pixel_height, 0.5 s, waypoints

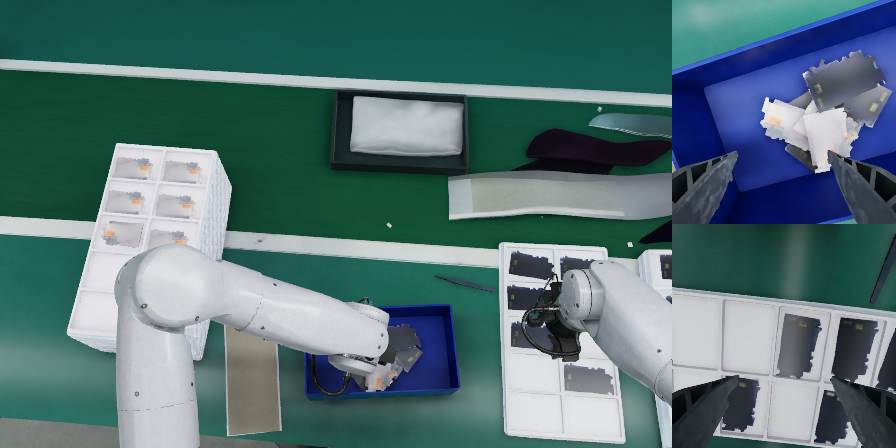R 393 1140 238, 0 100 -1, -2 1 100, 67. L 22 1160 202, -2 99 10, 97 4 -25, 67. Camera 1277, -1 93 38, 100 1 0

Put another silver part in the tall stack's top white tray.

R549332141500500500501 L379368070498478497501
